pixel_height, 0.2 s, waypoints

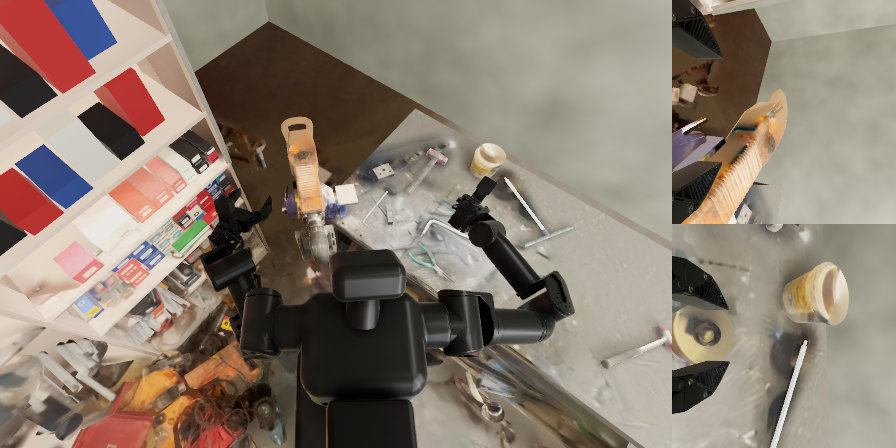R 513 1131 665, 50 68 54, 73 0 -68, 56. L -276 998 638, 29 28 92, 96 -1 -29, 103. Camera 1218, -1 89 46, 100 1 0

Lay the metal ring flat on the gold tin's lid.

R475204155518500483524
